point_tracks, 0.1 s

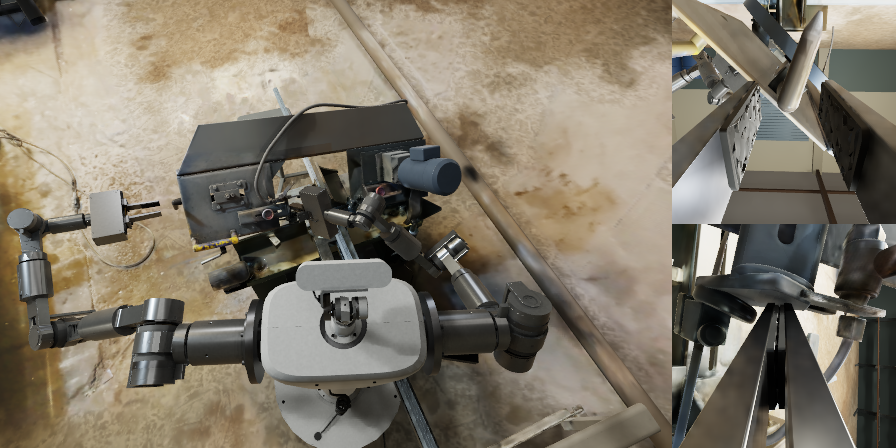R -147 -61 1290, -71 -19 68, -25 -84 -49, 0. L -563 -47 1171, 91 -20 35, -35 -81 47, 32. Camera 1875, 0 -48 -88
0: (316.8, 211.9, 1.208)
1: (294.3, 208.7, 1.295)
2: (292.5, 203.7, 1.285)
10: (112.8, 216.2, 1.128)
11: (154.9, 202.4, 1.183)
12: (157.1, 215.6, 1.158)

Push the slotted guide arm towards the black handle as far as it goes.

0: (314.3, 212.5, 1.205)
1: (291.6, 209.4, 1.291)
2: (289.8, 204.4, 1.281)
10: (112.8, 216.1, 1.128)
11: (154.9, 202.5, 1.182)
12: (157.0, 215.2, 1.159)
